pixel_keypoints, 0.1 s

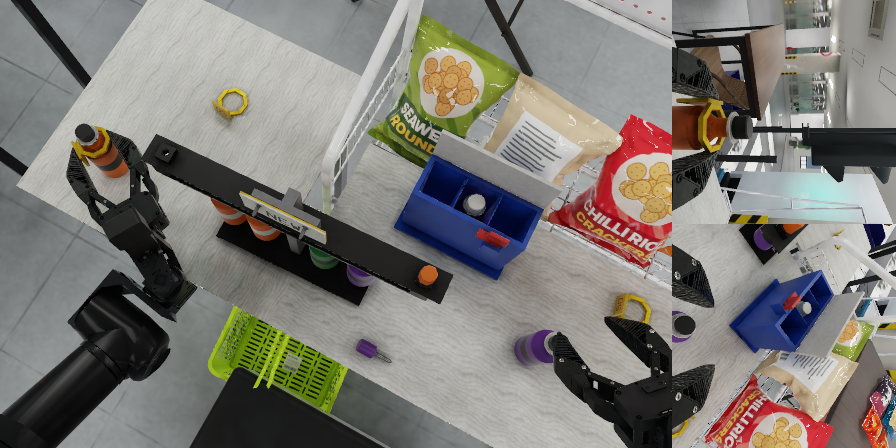R 302 127 759, -20 -46 86, 96 -28 7, 61. L -363 -120 928, -53 -82 23, 85 -50 15, 52. Camera 975, 0 -26 -96

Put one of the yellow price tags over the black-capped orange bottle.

R807759500713671500778640500 L294477500285358502231401499
